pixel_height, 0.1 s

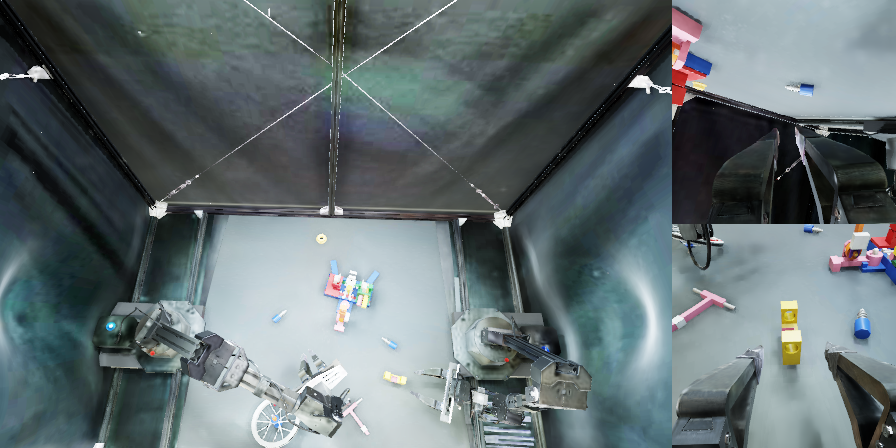R 254 1207 81, -92 26 28, 29 0 96, 45. L -46 1167 149, -29 61 73, -81 25 -53, 13. Camera 1269, 2 90 43, 100 -3 0

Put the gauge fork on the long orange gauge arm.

R412383049500499501501 L308356101500500500501
